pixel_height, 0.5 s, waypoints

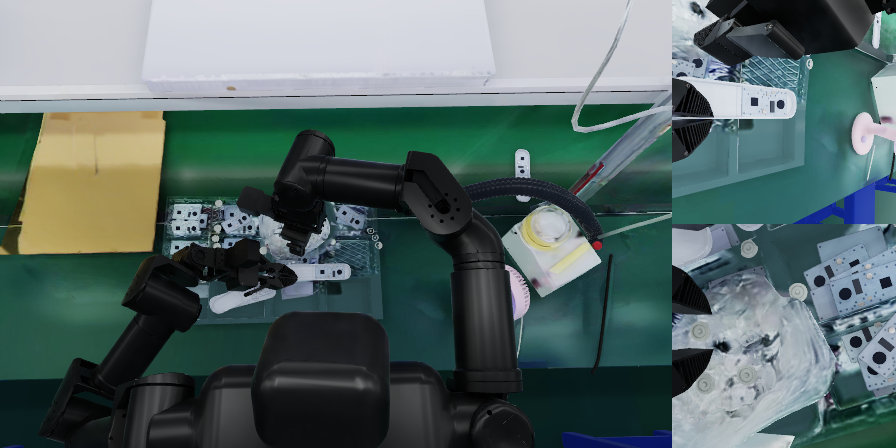R -72 1090 378, -2 100 1, 32 0 95, 28. L -96 1079 289, 77 64 2, 2 0 -100, 1. Camera 1161, 1 93 36, 100 -1 0

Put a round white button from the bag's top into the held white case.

R302244062500500500499 L290279082500500500499
